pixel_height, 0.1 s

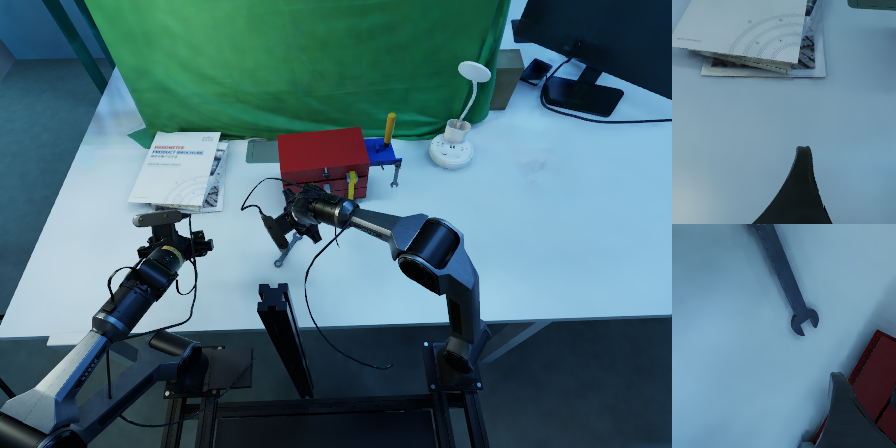R -93 801 519, -20 90 40, -54 -44 72, 29. L -331 724 426, -10 65 76, 99 1 13, 60. Camera 914, 0 84 54, 100 0 0

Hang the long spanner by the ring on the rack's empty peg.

R288236079491471478499 L185236192500500500501
